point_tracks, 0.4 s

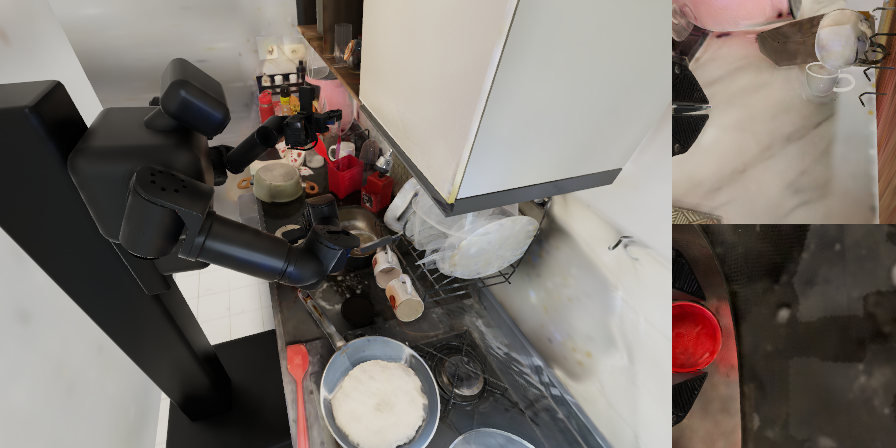R -34 152 1151, 9 73 68, -28 -63 72, 53. L 10 -420 1196, 56 -47 68, 83 31 -47, 7. Camera 837, 0 -74 -67
0: (322.9, 242.9, 1.069)
1: (329.5, 273.0, 1.124)
2: (324.3, 258.3, 1.177)
10: (319.9, 121.6, 1.114)
11: (341.6, 114.1, 1.189)
12: (335.7, 113.1, 1.202)

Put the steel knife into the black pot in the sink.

0: (322.5, 246.7, 1.080)
1: (329.6, 277.3, 1.131)
2: (323.5, 260.7, 1.191)
10: (319.7, 119.2, 1.109)
11: (340.7, 111.4, 1.185)
12: (336.4, 110.6, 1.194)
